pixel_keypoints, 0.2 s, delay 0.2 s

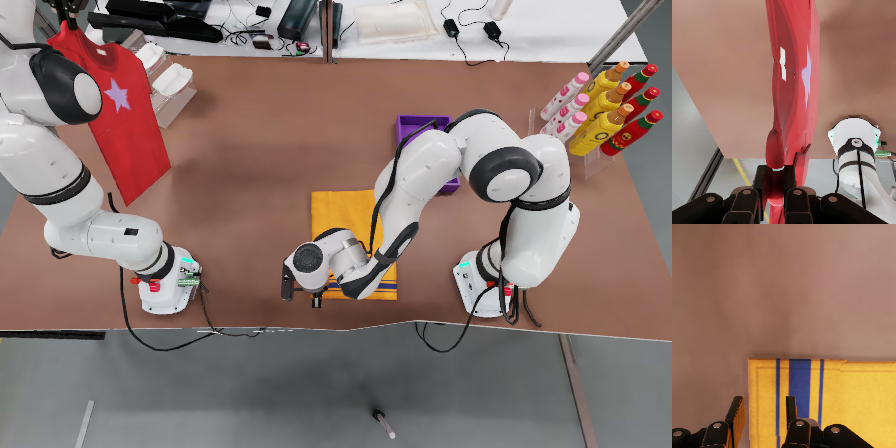R -56 219 1035, -1 40 91, -1 -91 40, 34. L -632 -475 746, -24 73 64, 97 24 10, 11. Camera 1088, 1 -36 -93

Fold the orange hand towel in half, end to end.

R481588513483620503483591511 L217121500239202499229198501
